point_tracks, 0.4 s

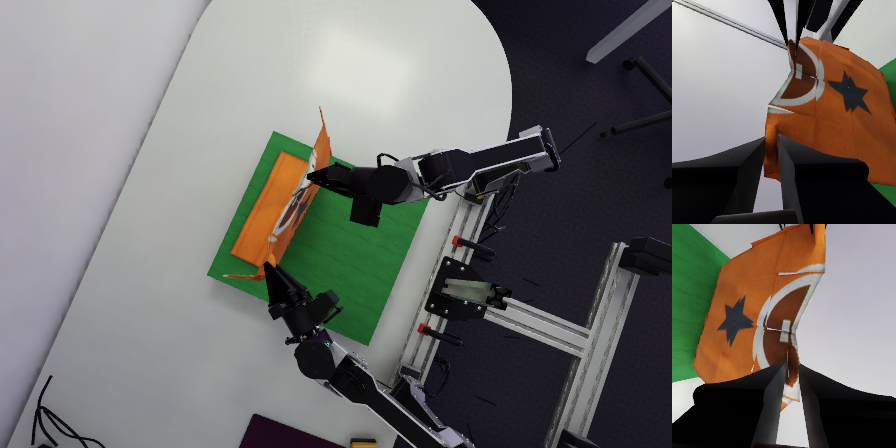R -41 -86 817, -90 -10 43, -42 -10 -90, 12. L -122 81 800, -52 -84 15, 25 2 97, 12. Camera 1222, 1 -10 -100
0: (373.4, 182.4, 0.765)
1: (318.2, 180.3, 0.832)
2: (310.3, 177.1, 0.803)
10: (303.4, 324.1, 0.782)
11: (273.7, 266.9, 0.816)
12: (266.9, 268.3, 0.785)

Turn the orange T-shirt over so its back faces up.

0: (393.6, 195.9, 0.780)
1: (339.4, 193.2, 0.850)
2: (334.3, 191.1, 0.832)
10: (326.2, 333.9, 0.798)
11: (297.6, 277.2, 0.833)
12: (293.3, 277.9, 0.814)
